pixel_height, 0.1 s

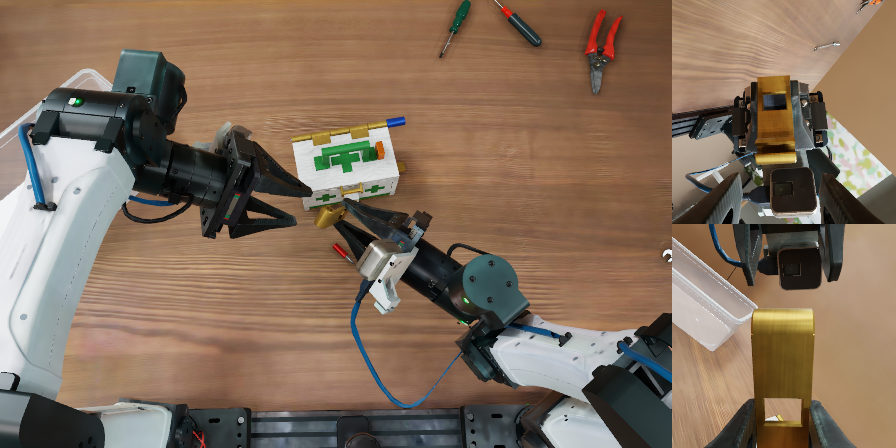R 14 592 201, -82 -5 57, 47 -62 62, 24. L -49 536 197, 85 52 -7, 46 -68 57, 37. Camera 786, 0 95 31, 100 0 0

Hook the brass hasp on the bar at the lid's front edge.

R353217196501500501493 L293204250500501499501
